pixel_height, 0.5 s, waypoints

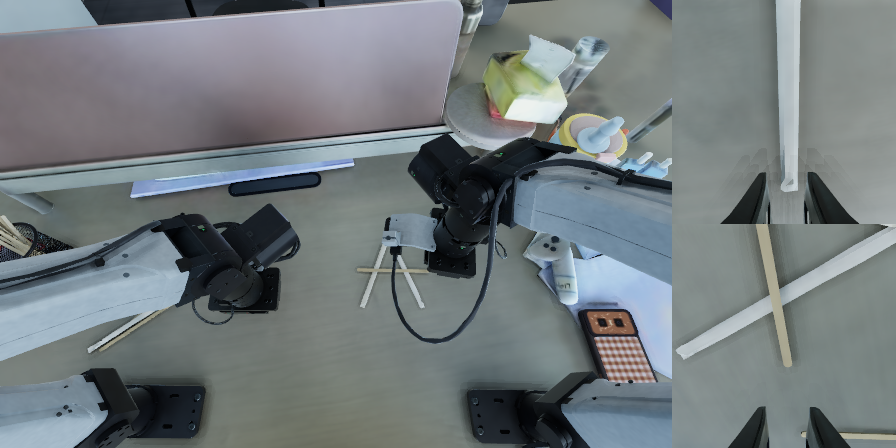R 171 486 171, 1 100 -1, 19 1 98, 19. L -141 529 113, 0 100 2, 100 0 0, 19. Camera 554, 0 90 44, 100 1 0

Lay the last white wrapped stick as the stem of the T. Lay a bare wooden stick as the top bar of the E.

R447254074501555500501 L240294064497513501501
